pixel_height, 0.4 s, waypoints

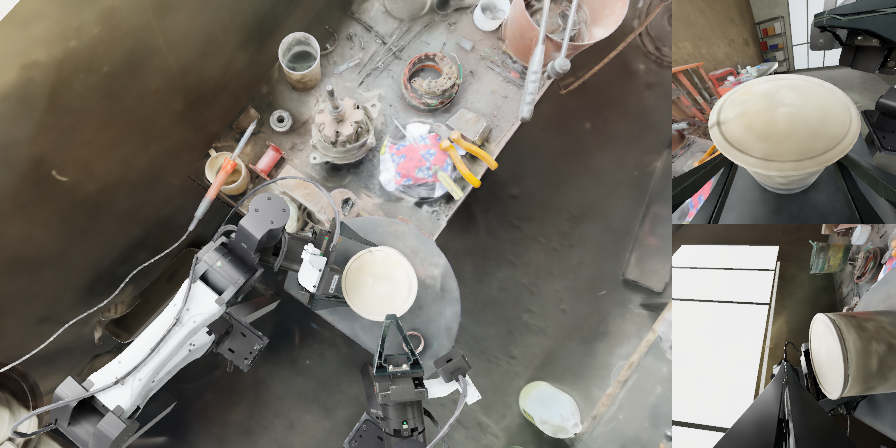R 79 634 -73, -11 -9 99, 5 99 9, 0. L 38 725 -2, 94 21 -28, -31 16 -94, 97. Camera 982, 0 99 10, 100 0 0

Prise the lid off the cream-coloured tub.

R392339324499499500525 L359277251490456502487
